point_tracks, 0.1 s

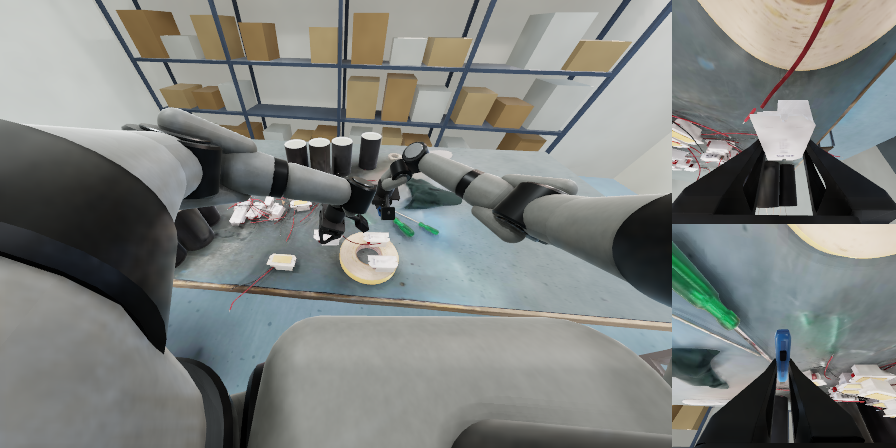R 166 -70 726, 1 46 89, -100 3 -1, 13. L -38 38 589, -35 66 66, 2 71 -70, 42. Base. Camera 547, 1 -69 -72
0: (386.0, 186.2, 0.619)
1: (383.1, 205.8, 0.726)
2: (374.6, 206.0, 0.726)
10: (337.7, 208.4, 0.510)
11: (323.7, 243.7, 0.567)
12: (324.1, 228.8, 0.611)
base: (0.000, 0.000, 0.000)

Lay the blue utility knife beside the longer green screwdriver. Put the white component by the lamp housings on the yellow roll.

0: (383.1, 186.4, 0.634)
1: (378.9, 205.4, 0.741)
2: (373.9, 205.6, 0.741)
10: (348.1, 209.9, 0.505)
11: (332.9, 239.6, 0.578)
12: (333.1, 234.7, 0.592)
